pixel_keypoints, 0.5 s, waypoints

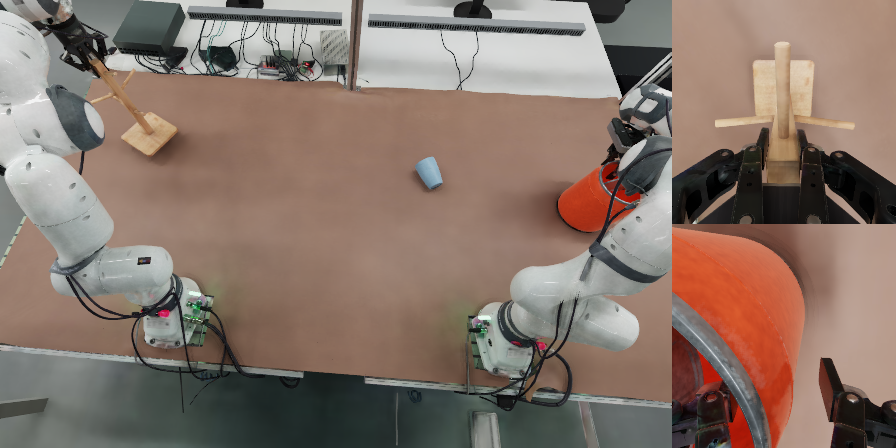R 941 -186 1113, -3 52 86, 11 -85 52, 52. L -743 -486 1017, -1 40 91, 54 -77 35, 26. Camera 1097, 1 -40 -92

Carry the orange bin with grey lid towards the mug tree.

R798384503770424517768417492 L239218499269268495264274504
